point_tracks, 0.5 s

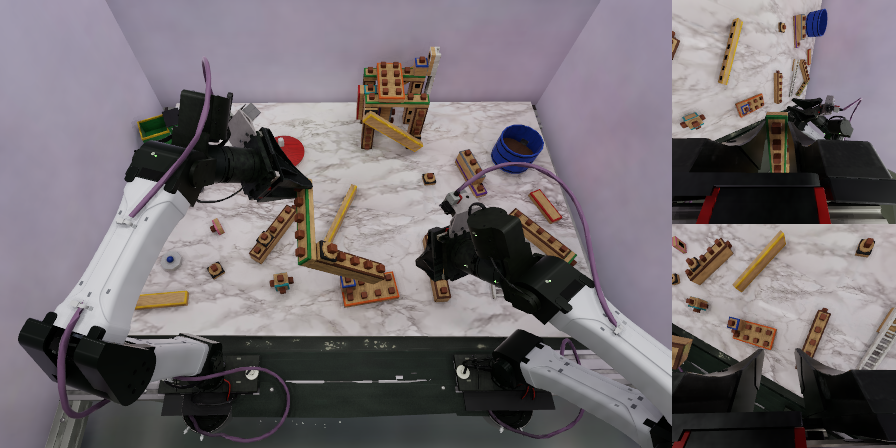R 190 65 758, -45 -23 86, 88 -27 39, 49. L -67 -68 671, 68 -7 73, 64 -42 -64, 31. Camera 848, 0 -48 -88
0: (476.7, 277.3, 0.654)
1: (416.9, 261.6, 0.745)
2: (444.0, 251.2, 0.771)
10: (239.6, 185.1, 0.583)
11: (306.7, 178.5, 0.654)
12: (290.0, 192.5, 0.687)

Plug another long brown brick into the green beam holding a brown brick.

0: (467.5, 277.9, 0.699)
1: (424.0, 257.9, 0.808)
2: (454.4, 253.6, 0.818)
10: (239.7, 185.0, 0.583)
11: (301.6, 182.8, 0.664)
12: (295.0, 188.2, 0.677)
